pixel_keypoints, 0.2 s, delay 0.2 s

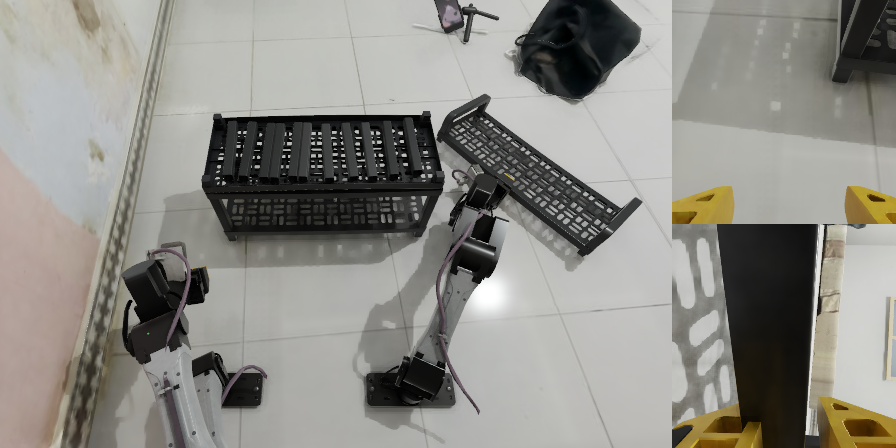R 500 -119 1110, 76 -44 47, 13 -60 -79, 19. L -334 110 837, -13 -32 94, 99 -14 9, 47. Camera 940, 2 -51 -86

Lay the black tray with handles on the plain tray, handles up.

R644462494667439485671432497 L336615500368571501334577500
